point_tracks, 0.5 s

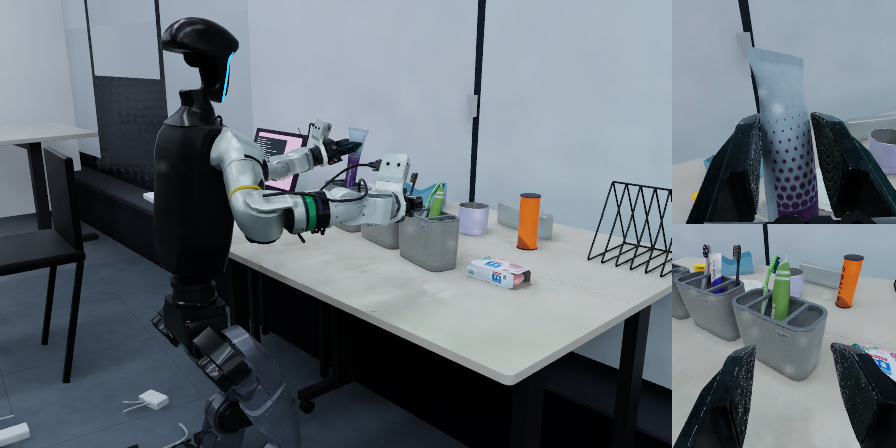R 137 -41 1183, 44 -9 89, 89 13 -43, 45. L 50 -213 1635, 89 -33 33, 43 32 -84, 27. Camera 450, -1 -96 -27
0: (384.6, 206.8, 1.076)
1: (392.3, 200.5, 1.197)
2: (424.4, 204.4, 1.169)
10: (314.0, 156.2, 1.596)
11: (359.2, 144.9, 1.615)
12: (351.0, 141.1, 1.655)

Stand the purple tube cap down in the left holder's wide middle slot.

0: (384.7, 206.7, 1.076)
1: (392.3, 200.4, 1.197)
2: (424.5, 204.3, 1.169)
10: (314.4, 175.7, 1.604)
11: (357.1, 163.2, 1.634)
12: (353.7, 161.2, 1.651)
